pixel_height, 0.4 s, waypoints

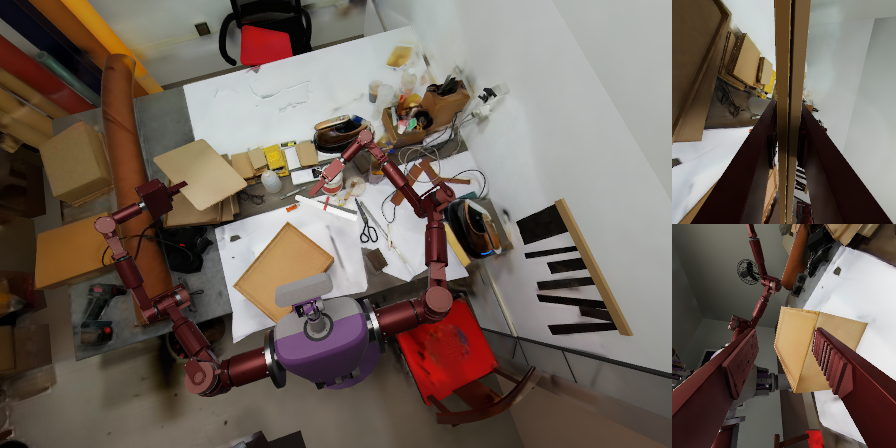R -92 1102 386, -69 26 -67, 0 94 35, 46. L -619 1120 420, 66 40 64, 25 -92 32, 10. Camera 1417, 0 97 23, 100 0 0

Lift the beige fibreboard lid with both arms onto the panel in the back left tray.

R313192315500500500501 L176184260480458515490
